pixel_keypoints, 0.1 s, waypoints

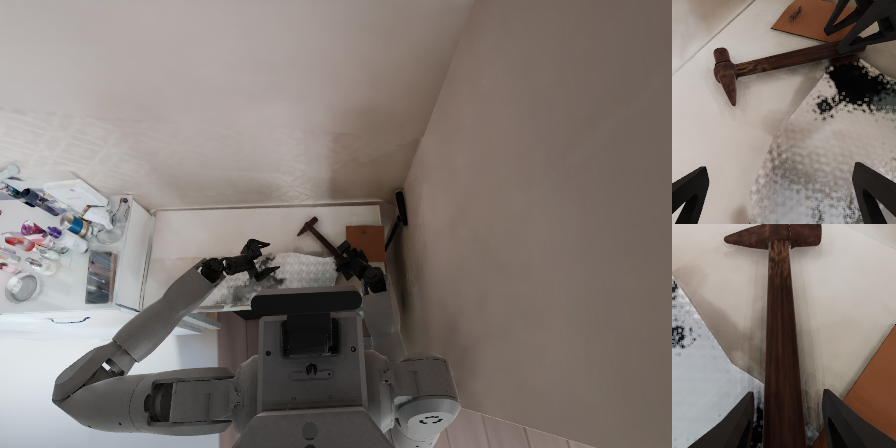R 17 114 1363, -53 -31 79, 74 -62 25, 41. L -223 113 1309, 79 -16 59, 41 85 -33, 89. Camera 1343, 0 -36 -93

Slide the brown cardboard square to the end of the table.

R527570461495559459520531466 L404560500443571499431526500
